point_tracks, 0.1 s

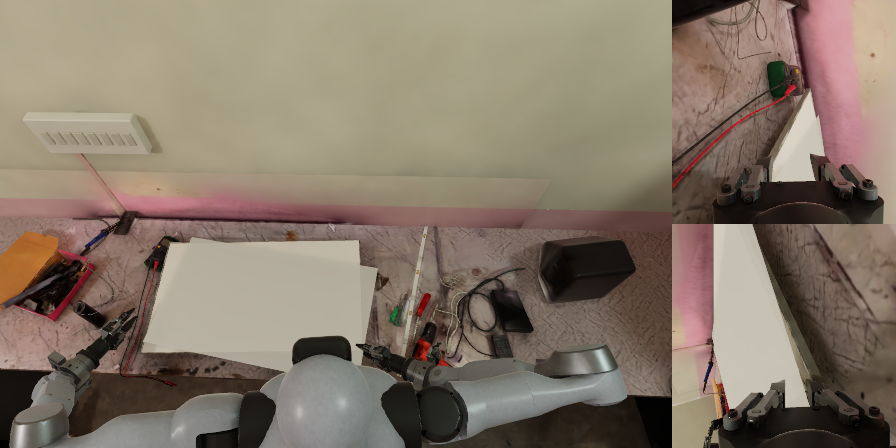R 74 384 1284, -75 -14 65, 33 78 54, 22. L -653 291 1331, 33 -54 77, 17 -77 -61, 40. Camera 1360, -3 -55 -83
0: (392.1, 361.7, 1.206)
1: (357.8, 343.6, 1.272)
2: (361.8, 352.1, 1.295)
10: (104.5, 343.1, 1.238)
11: (131.8, 308.6, 1.312)
12: (134.2, 320.5, 1.349)

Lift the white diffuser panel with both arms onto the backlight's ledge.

0: (394.8, 362.3, 1.201)
1: (359.9, 343.3, 1.266)
2: (364.6, 353.0, 1.293)
10: (101.6, 348.5, 1.206)
11: (131.5, 310.3, 1.276)
12: (130.6, 330.5, 1.333)
